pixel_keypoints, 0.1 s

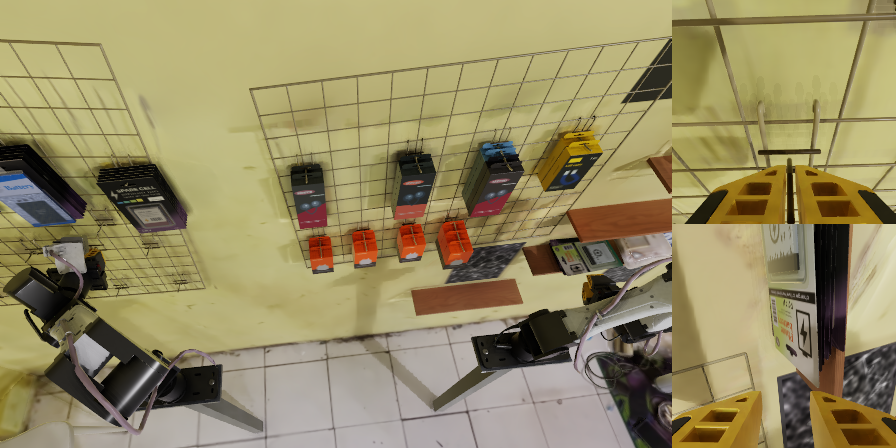R 712 162 1110, -4 -57 82, 2 82 57, 24. L -559 68 905, -14 -60 79, 99 -3 15, 4. Camera 1144, -2 -52 -85

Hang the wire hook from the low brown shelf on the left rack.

R778634500756575498749596502 L237599503261541502254541503
